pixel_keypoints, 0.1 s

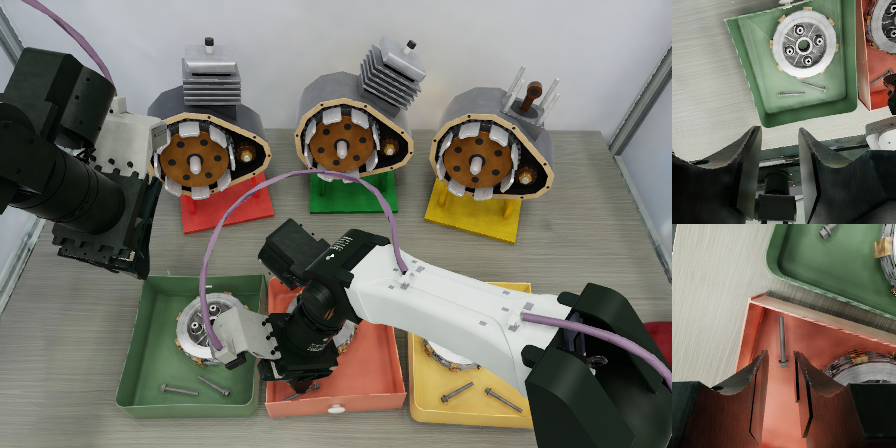R -56 207 649, -48 71 51, -35 -69 63, 18. L -233 40 540, 8 26 96, 98 17 -13, 30. Camera 709, 0 -60 -80

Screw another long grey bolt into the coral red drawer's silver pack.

R499662516464757518457724513 L232515506319559504276546505
